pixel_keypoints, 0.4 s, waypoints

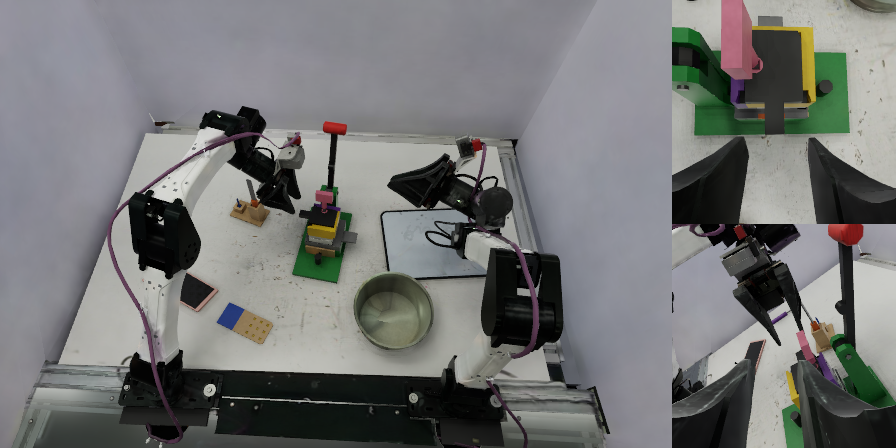R 128 -90 837, -87 -49 5, 28 -40 87, 27. L -97 -55 942, 79 49 36, -21 78 -60, 41. Camera 935, 1 -54 -84

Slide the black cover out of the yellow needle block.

R612477500559442497563430503 L427446527468496534472468525
